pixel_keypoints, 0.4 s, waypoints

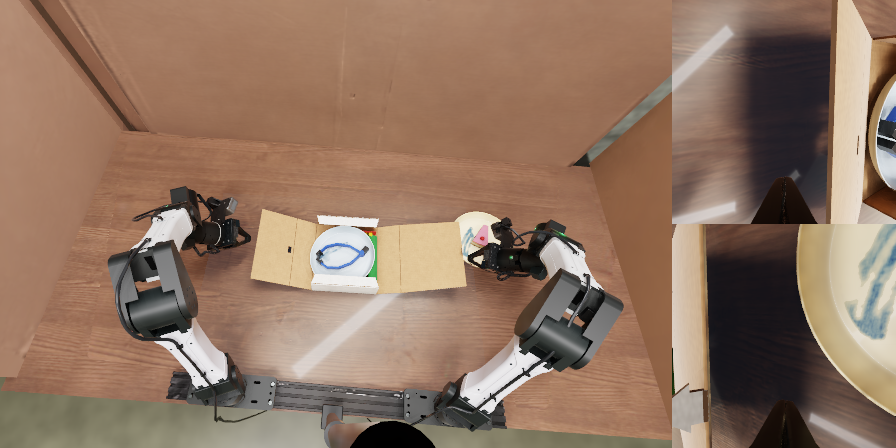R 366 93 917, -55 6 83, 81 28 51, 0. L -243 39 925, 59 13 80, 80 -20 -56, 0. Camera 932, 2 -44 -90

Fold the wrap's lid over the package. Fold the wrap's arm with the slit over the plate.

R675562519628558510633561511 L375519520417523513410527518
